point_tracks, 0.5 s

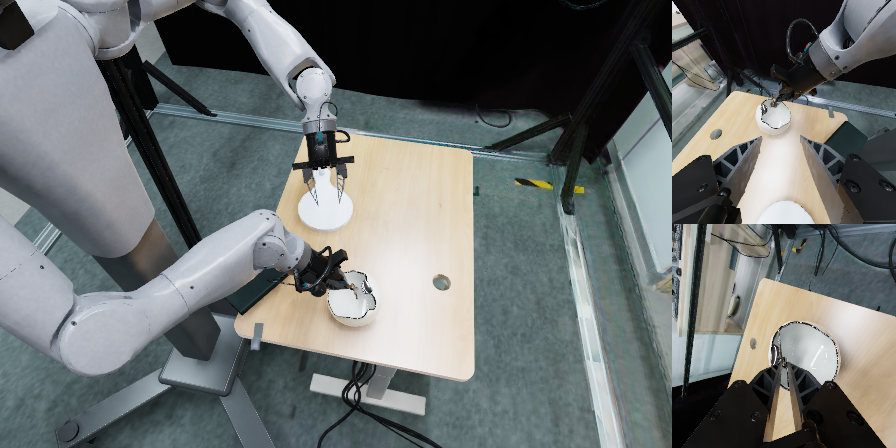R 21 142 909, 64 47 61, -75 56 35, 5. L -18 -55 923, 14 98 14, -99 14 -3, 48. Camera 953, 0 -60 -80
0: (310.1, 264.5, 0.836)
1: (349.4, 282.9, 0.905)
2: (341.1, 288.4, 0.913)
10: (320.9, 149.0, 0.907)
11: (313.9, 202.6, 0.922)
12: (342.5, 198.6, 0.924)

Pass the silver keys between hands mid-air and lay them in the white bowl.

0: (318.0, 273.1, 0.870)
1: (354.4, 290.9, 0.940)
2: (348.0, 295.1, 0.947)
10: (320.8, 149.1, 0.907)
11: (313.7, 202.7, 0.922)
12: (342.6, 198.6, 0.924)
